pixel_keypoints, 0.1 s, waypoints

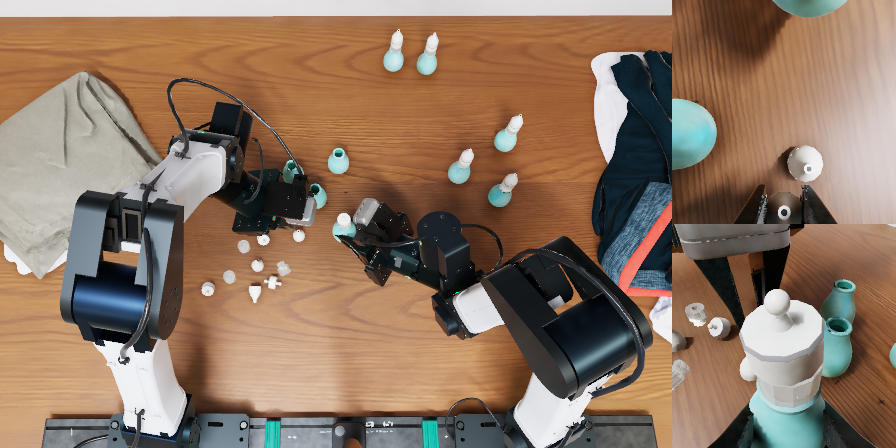R 17 11 886, -80 -34 49, 51 -81 29, 26. L -77 -5 923, 52 36 78, -19 93 -30, 18. Camera 908, 1 -33 -94

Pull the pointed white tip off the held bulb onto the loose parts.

R578553500505525501517497498 L405459519450513518453493514
